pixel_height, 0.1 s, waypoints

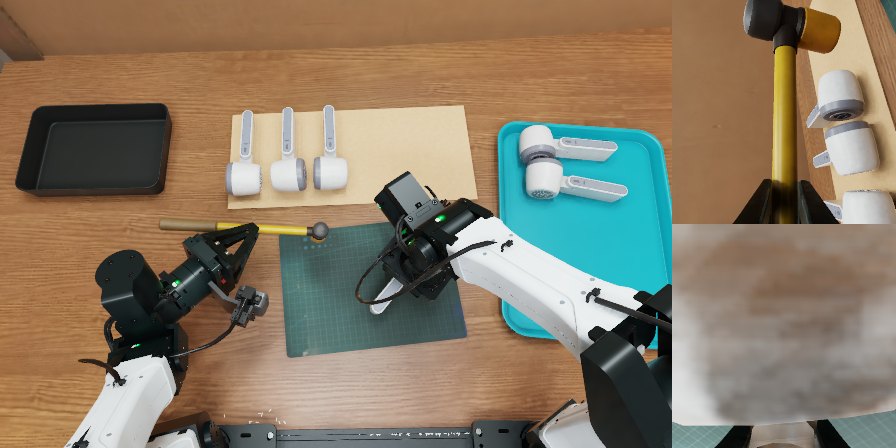R 93 752 194, -14 99 4, 76 13 -64, 21. L -140 647 229, 66 21 72, -13 98 -17, 13. Camera 801, -2 94 35, 100 2 0

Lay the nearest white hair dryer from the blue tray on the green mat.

R403281037497498496479 L250234154500500500487
